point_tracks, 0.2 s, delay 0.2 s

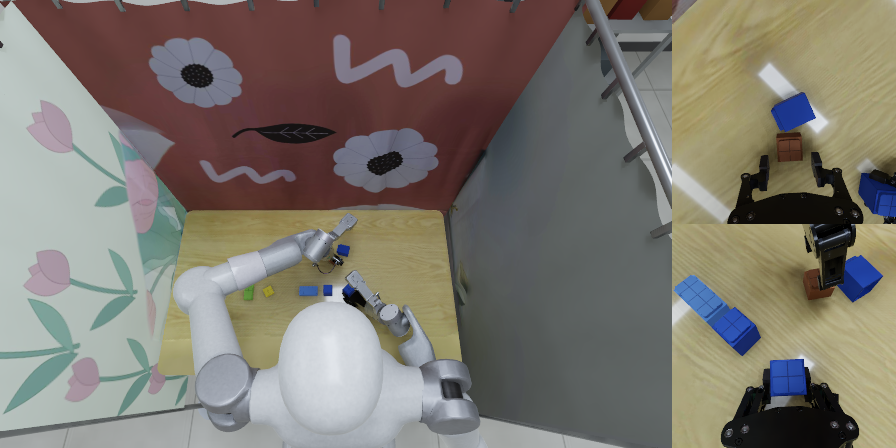R 48 239 1283, -49 -17 85, 71 -65 28, 31. L -11 117 1297, 16 21 97, 80 54 -25, 46. Camera 1288, -1 -41 -91
0: (369.1, 304.3, 1.180)
1: (344.4, 297.1, 1.275)
2: (354.6, 286.9, 1.290)
10: (326.8, 252.6, 1.181)
11: (340.4, 262.3, 1.288)
12: (325.4, 251.7, 1.305)

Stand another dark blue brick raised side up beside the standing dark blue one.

0: (369.1, 304.3, 1.180)
1: (343.0, 298.4, 1.274)
2: (356.0, 285.5, 1.292)
10: (327.3, 252.7, 1.187)
11: (340.9, 262.5, 1.295)
12: (325.9, 251.9, 1.311)
